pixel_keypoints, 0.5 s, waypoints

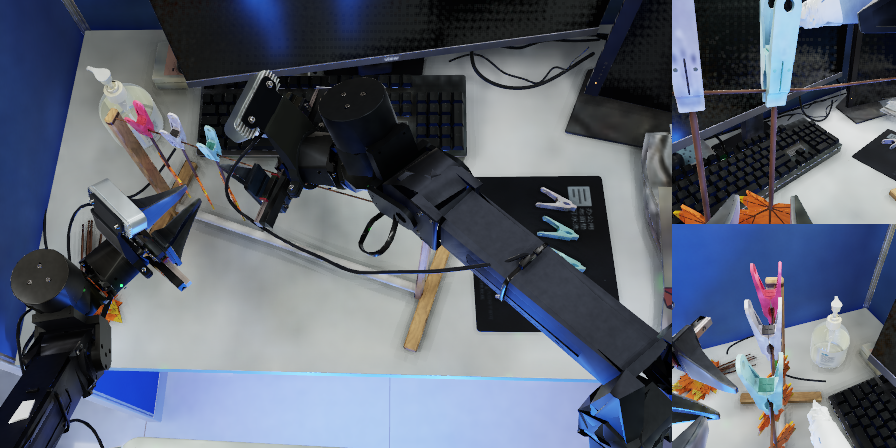R -106 -82 764, -85 -14 50, 36 -86 36, 49. L -183 -30 835, 68 -69 25, 73 61 -32, 24. Camera 987, -6 -38 -92

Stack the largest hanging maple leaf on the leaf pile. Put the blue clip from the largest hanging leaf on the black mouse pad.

R495402491388425488415343490 L276567500364480499338446501
